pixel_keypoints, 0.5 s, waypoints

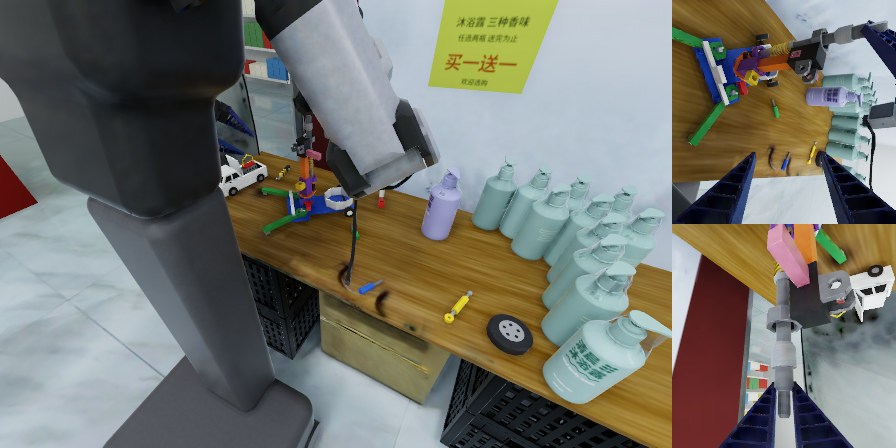R -76 -297 794, -32 11 94, -89 29 -34, 16. L -225 -201 723, 79 32 53, 61 -56 -56, 59. Camera 585, 1 -77 -64

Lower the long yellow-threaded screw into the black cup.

R484314515476346509469348516 L360343500418360497403397503
